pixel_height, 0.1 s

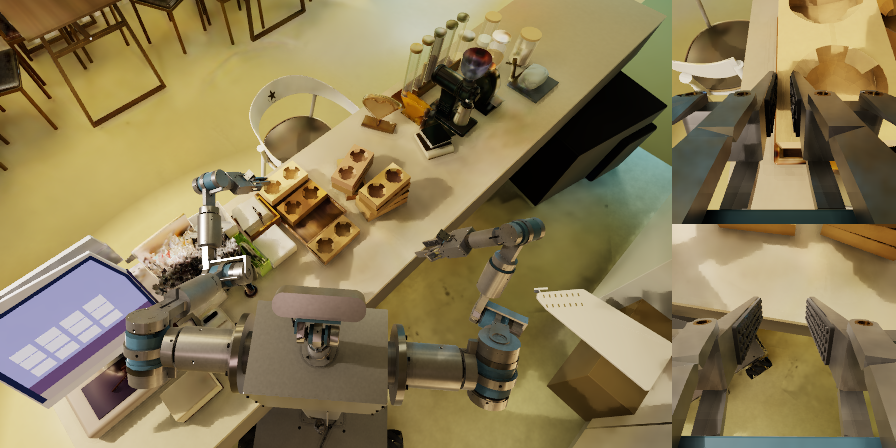R 304 1176 560, -40 87 30, 61 1 79, 38. L -263 1324 927, 44 71 55, 70 11 -71, 10. Camera 1406, 1 87 48, 100 -2 0

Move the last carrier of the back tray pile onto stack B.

R423249229500500500502 L265179097500500500496
